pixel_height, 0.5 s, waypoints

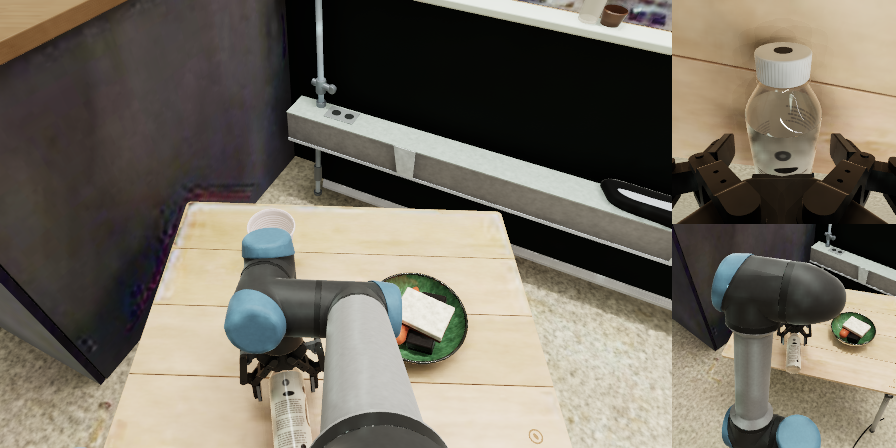R -69 775 290, 7 91 -41, 98 0 18, 85. Camera 822, 2 75 66, 100 -2 0

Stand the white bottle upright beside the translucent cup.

R288399030499500500460
